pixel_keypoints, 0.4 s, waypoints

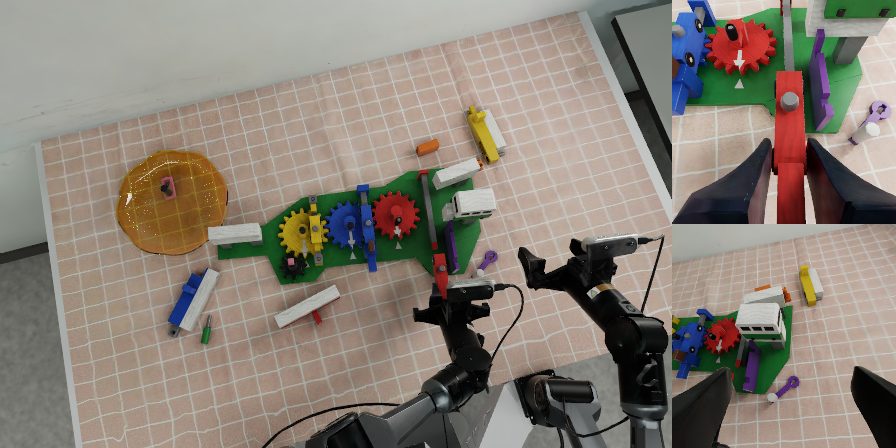R 374 47 941, -22 -49 84, 97 -14 17, 92. L 218 135 1095, -4 -48 87, 100 -7 1, 26. Camera 1180, 0 -26 -97

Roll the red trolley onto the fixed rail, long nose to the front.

R754601500684547500739533499 L621649538611593534600595534
